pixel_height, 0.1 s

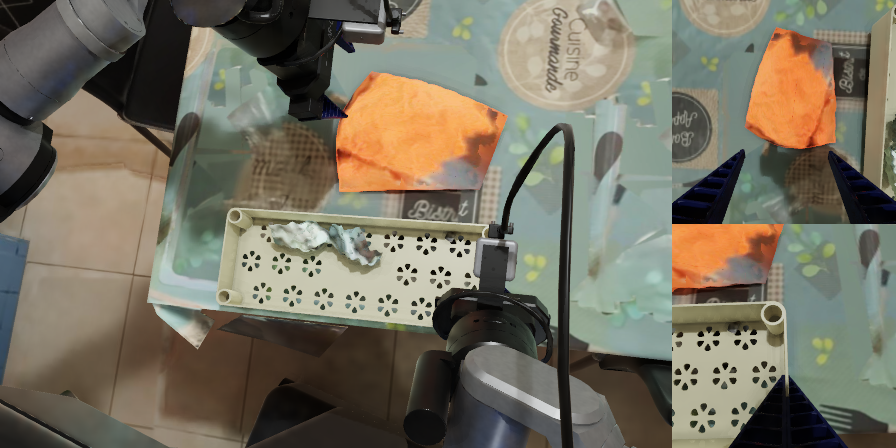R 36 807 81, 6 83 55, 99 0 -11, 2. L -132 700 322, 35 94 -4, -11 0 -99, 84. Camera 858, -20 96 20, 98 20 0

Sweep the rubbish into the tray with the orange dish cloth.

R494285045499500501498 L346081159500500500499
